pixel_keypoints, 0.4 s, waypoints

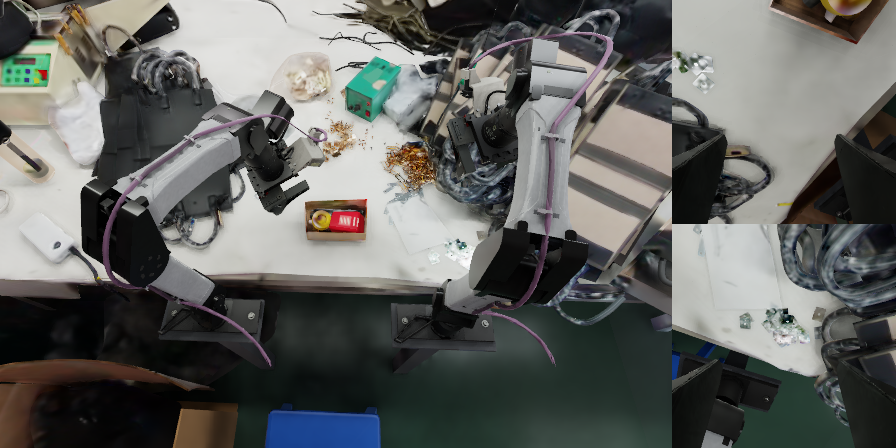R 282 -113 722, -10 13 99, 95 -28 13, 86. L -142 -64 825, 23 33 92, 43 81 -40, 82. Camera 838, -2 -47 -88

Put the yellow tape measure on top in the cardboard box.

R678384500617426499667403501 L390442496436478512398445497
